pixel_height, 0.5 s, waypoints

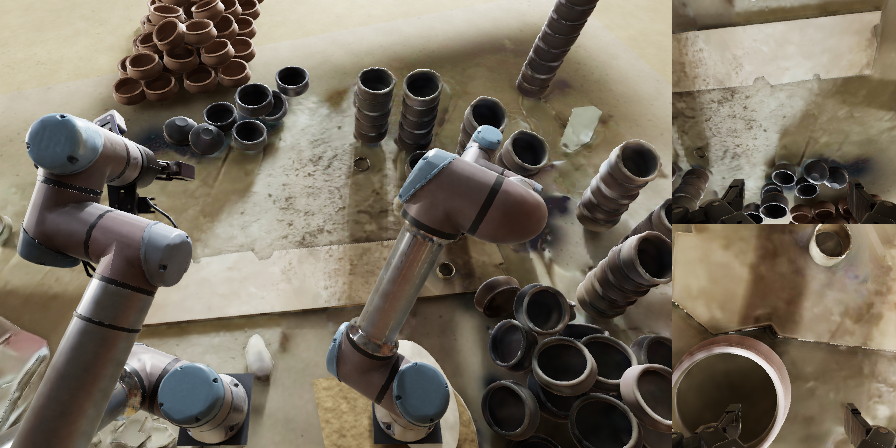R 396 1103 760, -10 99 -2, -97 -10 -22, 88. L -331 643 503, 1 86 52, -100 1 0, 87. Camera 1221, 2 85 52, 100 -2 0

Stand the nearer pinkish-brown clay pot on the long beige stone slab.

R448204116500500500498
